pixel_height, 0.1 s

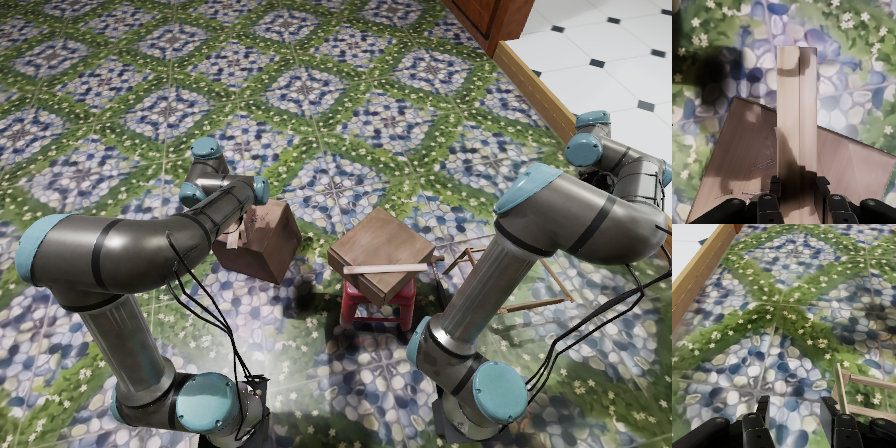R 744 876 593, 28 80 -53, -92 7 -38, 45. L -363 965 700, 0 100 -1, -100 0 -3, 30. Camera 1312, -2 82 57, 100 2 0

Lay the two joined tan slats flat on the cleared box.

R598224436500500500499 L247214388500519500470
